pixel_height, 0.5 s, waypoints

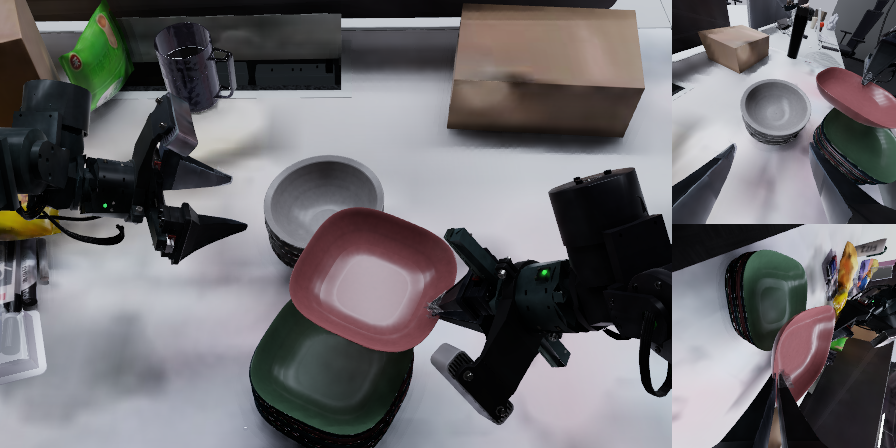R 88 561 325, -66 68 32, -61 -73 31, 5. L -128 582 466, 88 43 20, 30 -19 -93, 82. Camera 708, -1 80 60, 100 2 0

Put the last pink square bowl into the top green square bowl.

R400361144502503502495 L229226060520526504506
